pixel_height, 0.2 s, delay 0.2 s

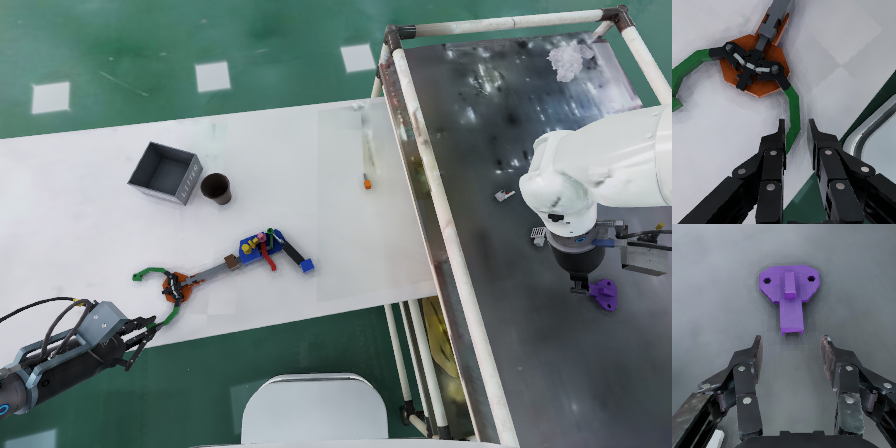R 551 649 107, 64 75 -18, -30 2 -95, 47. L -348 749 18, 31 87 38, 78 0 -63, 17. Camera 809, 5 95 32, 100 -5 0

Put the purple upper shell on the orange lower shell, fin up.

R590282155498496497501 L154325060500500500499
